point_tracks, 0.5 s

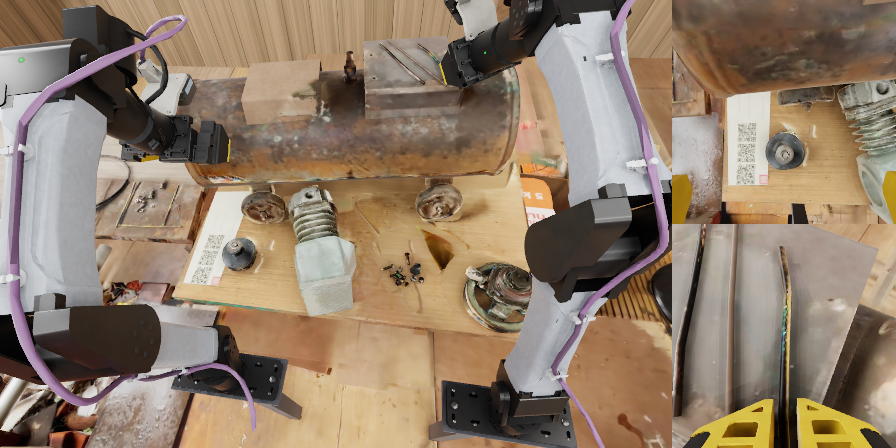R 200 -263 588, -24 -15 96, 90 -40 16, 7. L -236 -117 559, 12 8 99, 99 4 -12, 93. Camera 694, -7 -55 -83
0: (502.9, 45.2, 0.473)
1: (446.5, 72.1, 0.586)
2: (459.9, 66.9, 0.591)
10: (138.9, 125.1, 0.440)
11: (223.0, 152.5, 0.552)
12: (157.4, 151.2, 0.566)

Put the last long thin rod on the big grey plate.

0: (500.3, 44.4, 0.476)
1: (443.2, 69.9, 0.587)
2: (454.0, 65.8, 0.591)
10: (138.8, 125.1, 0.440)
11: (223.0, 152.5, 0.551)
12: (157.3, 151.2, 0.566)
